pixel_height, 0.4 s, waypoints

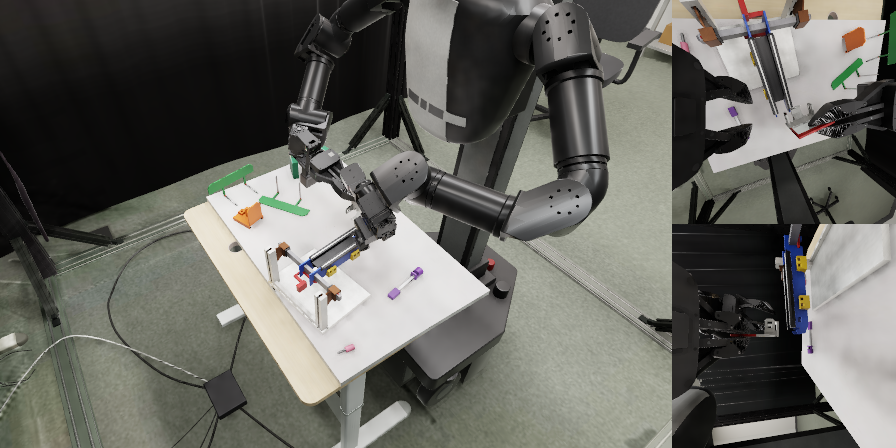R 61 751 868, 67 22 -71, 73 -5 68, 4. L 99 801 754, 9 89 45, 90 -27 36, 38. Camera 964, 0 70 72, 100 0 0

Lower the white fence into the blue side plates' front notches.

R362204201496499501496 L375242164500500500501
